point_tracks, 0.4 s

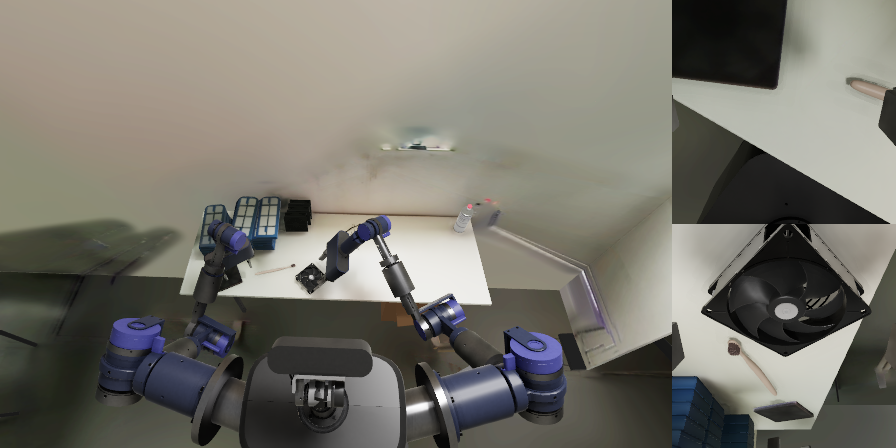R -55 171 1369, -48 48 74, -4 83 -56, 90. L -369 176 1379, -1 52 85, 85 -44 28, 89. Camera 1322, -1 -56 -83
0: (336.7, 256.5, 1.281)
1: (322.2, 256.8, 1.400)
2: (320.3, 283.1, 1.338)
10: (230.5, 256.6, 1.276)
11: (251.2, 263.9, 1.394)
12: (224.3, 277.9, 1.363)

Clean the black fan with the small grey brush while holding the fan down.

10: (234.9, 256.0, 1.279)
11: (254.8, 262.7, 1.398)
12: (228.8, 277.8, 1.365)
